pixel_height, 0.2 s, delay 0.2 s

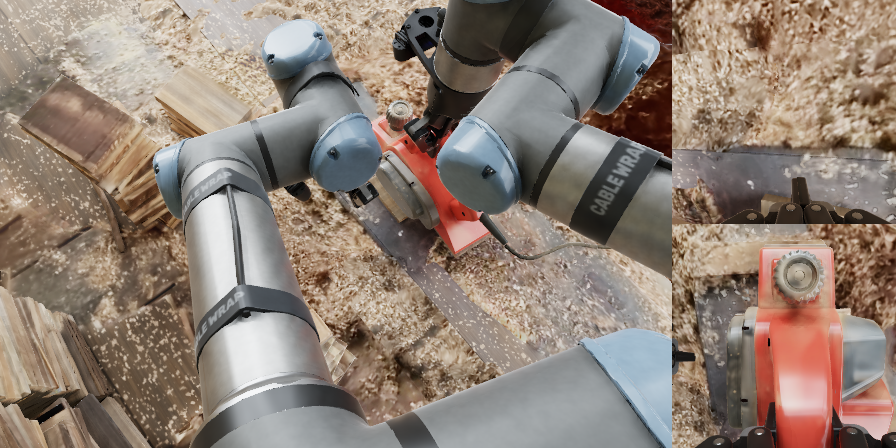R 149 649 381, 1 100 -1, 85 0 53, 33. L 33 745 335, 26 95 -16, -52 27 81, 0. Camera 811, 0 93 37, 100 0 0

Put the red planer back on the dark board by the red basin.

R460150171501505501467 L359200065
